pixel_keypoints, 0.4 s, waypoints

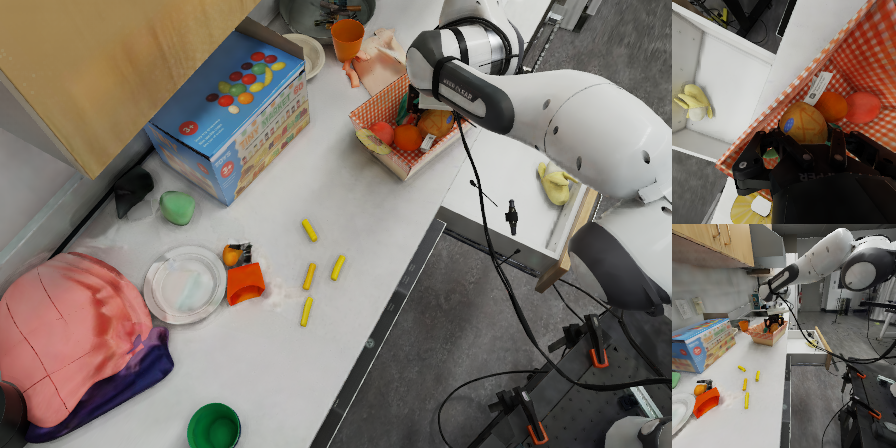R 213 -220 1065, -2 48 88, -100 -8 2, 69. Camera 906, 0 -45 -89

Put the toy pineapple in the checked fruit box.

R609290498609351498586349497
